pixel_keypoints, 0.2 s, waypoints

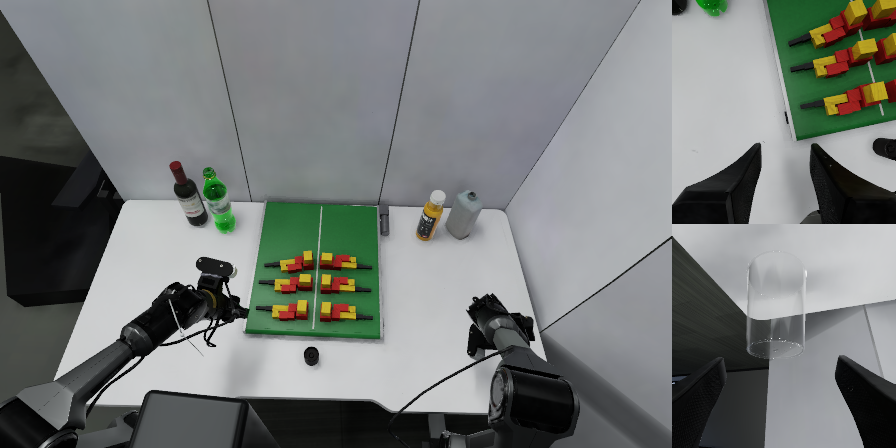R 427 300 903, 61 60 52, 29 -78 55, 92. L -244 178 897, 8 19 98, 97 23 -12, 42. Camera 1027, 3 -57 -82

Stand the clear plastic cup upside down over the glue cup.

R670670510691741512692673507 L369620500404625500376614500
